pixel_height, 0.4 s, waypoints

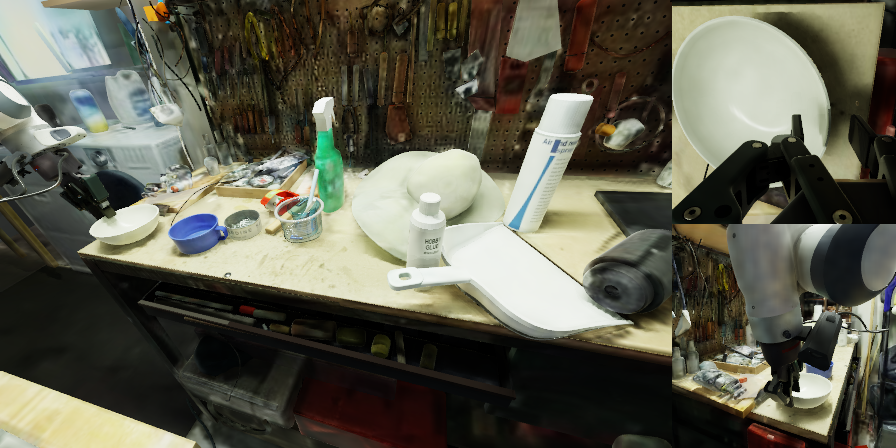R -597 311 576, 35 93 -9, -89 36 27, 39. Camera 365, -5 55 83, 100 8 0

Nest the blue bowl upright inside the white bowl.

R111197109499499502499
